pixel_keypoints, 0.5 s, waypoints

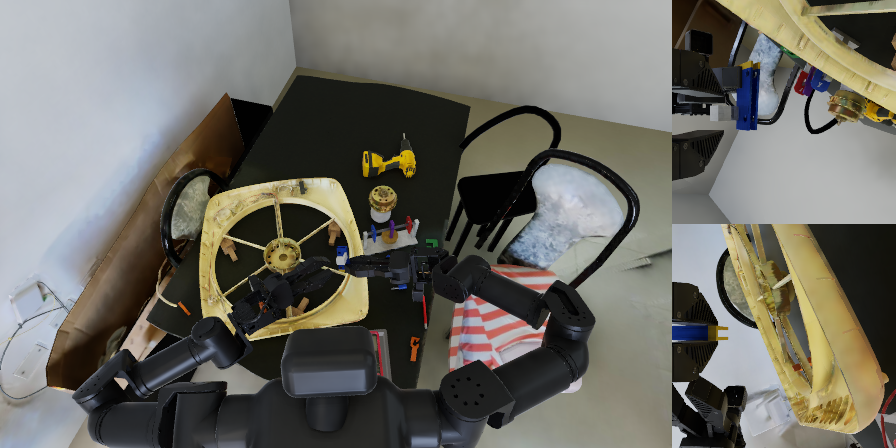R 39 122 1129, -96 0 29, -24 55 -80, 14. L -27 119 1066, 84 -39 37, -16 -84 -52, 33. Camera 1185, -2 -57 -82

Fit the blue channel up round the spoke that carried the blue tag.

R554564500515560495513566505 L468583514504542511507568515
